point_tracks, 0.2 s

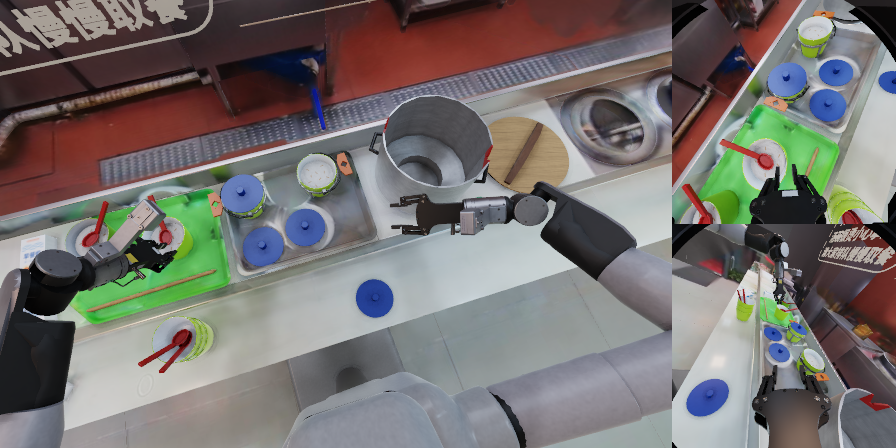R 137 -18 708, -96 5 29, -8 -99 -11, 40. L -401 61 750, 16 -10 98, 73 68 -5, 22. Camera 845, 0 -34 -94
0: (454.5, 212.9, 0.674)
1: (398.2, 229.2, 0.712)
2: (396.6, 202.5, 0.705)
10: (125.4, 261.0, 0.633)
11: (172.8, 256.0, 0.750)
12: (160.2, 243.9, 0.751)

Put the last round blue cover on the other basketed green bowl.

0: (443.5, 247.8, 0.776)
1: (395.3, 262.7, 0.811)
2: (393.5, 239.1, 0.818)
10: (125.4, 260.8, 0.633)
11: (172.8, 255.9, 0.749)
12: (160.2, 243.8, 0.751)
